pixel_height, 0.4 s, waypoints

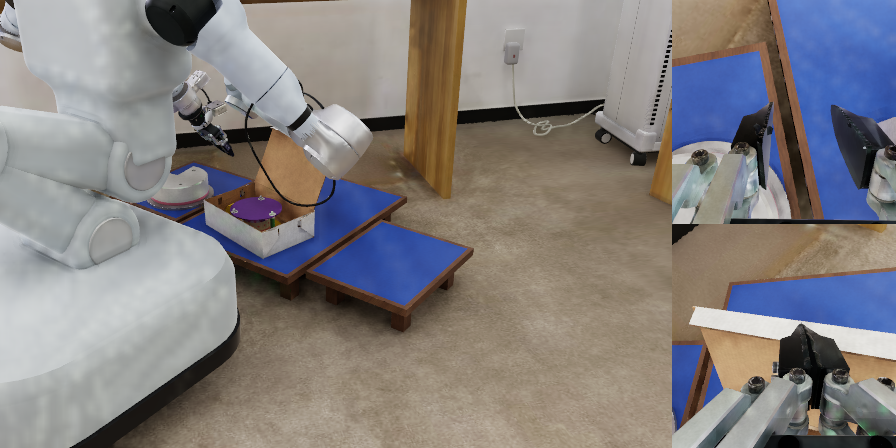R -104 594 1698, 31 59 74, 83 22 -52, 0. L -307 719 1836, 43 81 40, 68 0 -73, 40. Camera 959, 0 46 89, 100 0 0

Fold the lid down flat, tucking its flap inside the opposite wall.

R300128356489500511500 L228152241500500500501
